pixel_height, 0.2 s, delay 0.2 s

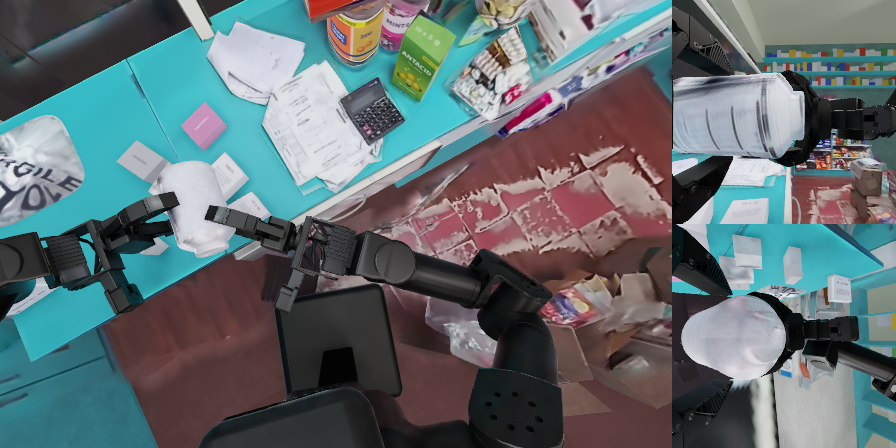R -240 567 94, -96 -7 28, 9 -99 5, 103. L -264 567 121, 89 2 46, -2 100 -1, 101. Camera 769, -1 99 14, 100 1 0

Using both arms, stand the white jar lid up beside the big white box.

R209216201500500500467 L197201202500500500473
